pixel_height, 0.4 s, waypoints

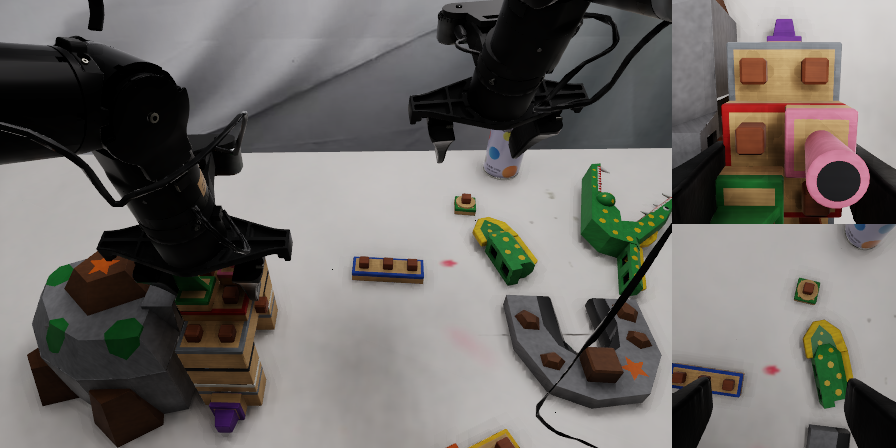R 143 278 419, 0 93 36, 100 -1 3, 75. L -132 338 284, 1 98 18, 100 0 -5, 63. Camera 471, -3 68 73, 100 5 0

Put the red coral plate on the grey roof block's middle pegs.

R478146192500500500501 L207286131498499502488
